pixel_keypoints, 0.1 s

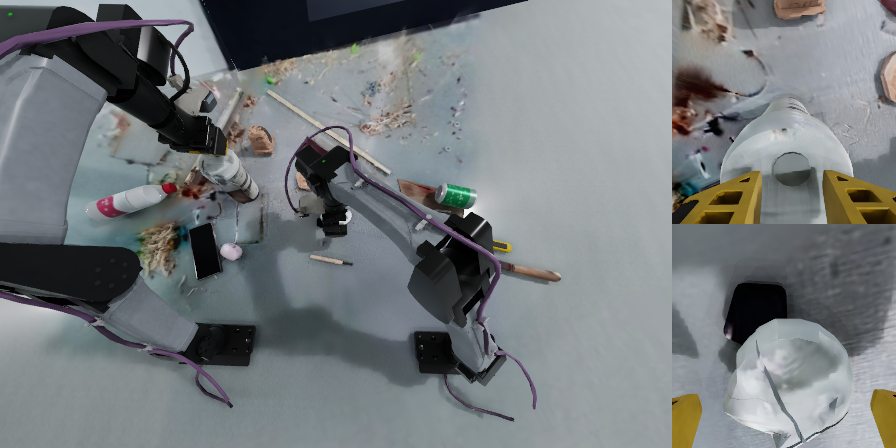R -2 -27 567, 3 29 96, -4 -96 29, 93. L -289 -175 444, 3 8 100, 100 7 -4, 30. Camera 571, -2 -28 -96

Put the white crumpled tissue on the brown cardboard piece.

R499465530502517522500462526 L329340489387388493368386492
